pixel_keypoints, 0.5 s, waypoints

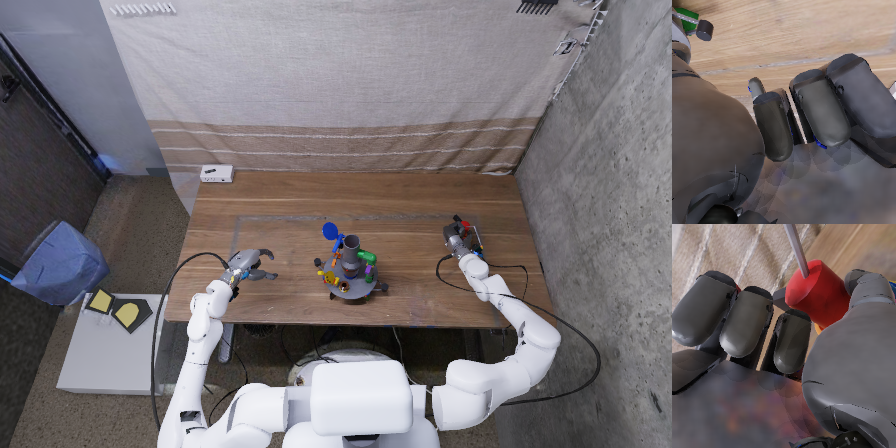R 510 18 1532, 66 -53 54, 75 55 -37, 37, tips -51 -141 233, -50 -187 233, -22 -142 136, 2 -144 130, 17 -149 127. L -220 151 1323, 46 41 79, -27 -78 57, 57, tips -79 136 216, -78 203 217, -40 150 120, -16 154 117, 1 158 112. Camera 1402, -2 -54 -84

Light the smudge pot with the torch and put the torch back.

R625540491627506494632509505i500500500r500500500 L415547500435549502439581498t500501500l500500500
